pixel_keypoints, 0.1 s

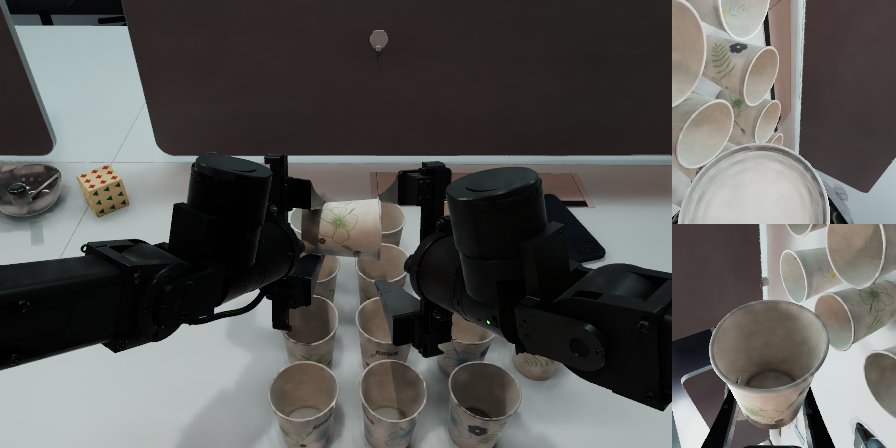R 48 18 547, -43 -20 88, 0 98 22, 86. L -20 6 605, 44 -18 88, 1 -98 -21, 56. Camera 583, 0 -76 -65

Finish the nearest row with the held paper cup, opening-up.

R625577498551441498548605500 L419544498480459501480548498
